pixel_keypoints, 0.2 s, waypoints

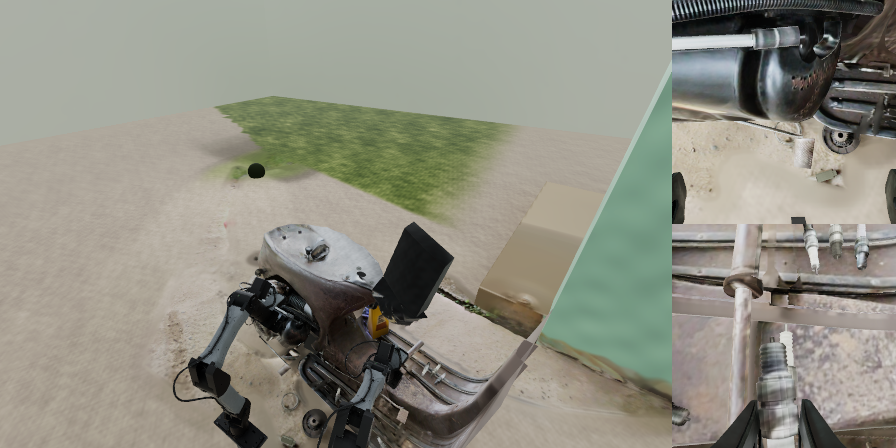R 226 582 1203, 44 43 79, 72 36 -59, 21. L -247 388 1231, 28 55 78, 82 28 -50, 98. Camera 1273, 0 -86 -51

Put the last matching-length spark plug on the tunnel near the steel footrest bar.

R563730509566729507572734515 L424630500449655500428636500
